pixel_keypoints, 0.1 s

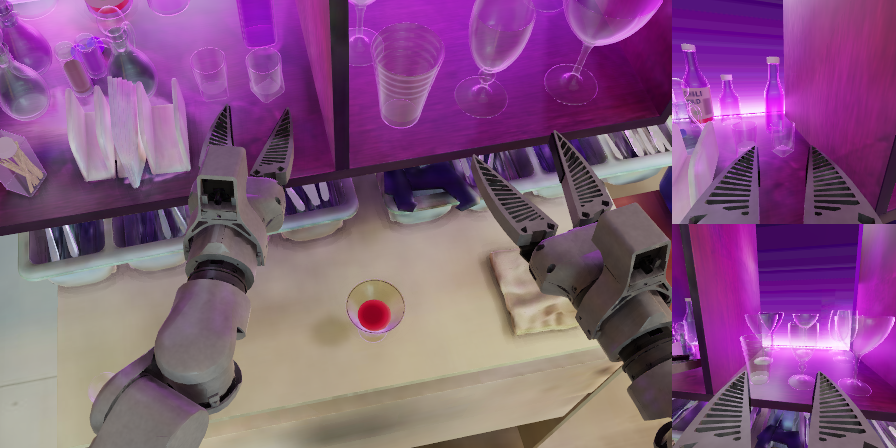R 200 -74 751, -33 -76 56, 94 -29 17, 86. L -97 -128 835, 8 -75 66, 100 6 -5, 63. Camera 985, 0 -51 -86

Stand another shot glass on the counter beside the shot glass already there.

R738526500636421500725380501 L405435506457335506387329505
